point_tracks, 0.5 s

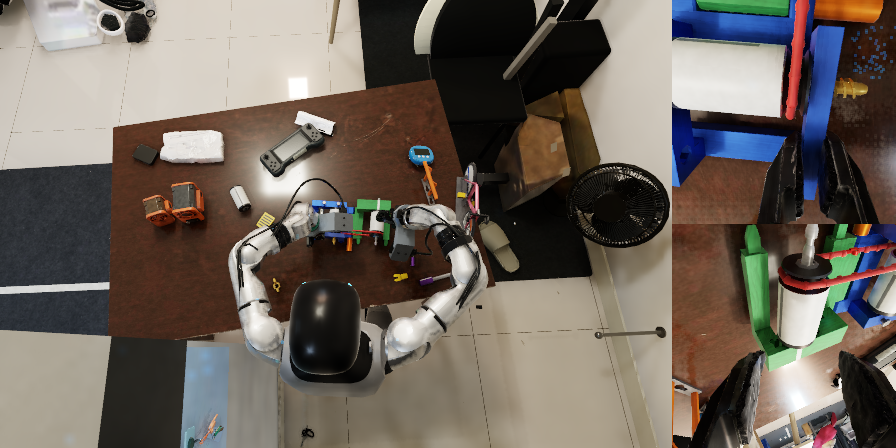R 144 -15 1025, -32 1 95, -93 -21 -31, 50. L -44 32 1084, 22 33 92, -8 94 -32, 12. Camera 1078, -1 -31 -95
0: (410.5, 217.5, 0.912)
1: (399.3, 221.1, 1.036)
2: (376.9, 215.7, 1.015)
10: (308.9, 221.3, 0.974)
11: (320.4, 240.3, 1.079)
12: (321.4, 229.9, 1.089)

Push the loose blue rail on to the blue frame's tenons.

0: (410.5, 217.5, 0.912)
1: (399.4, 221.2, 1.036)
2: (377.0, 215.7, 1.015)
10: (308.6, 221.0, 0.974)
11: (319.9, 241.9, 1.078)
12: (321.4, 226.5, 1.092)
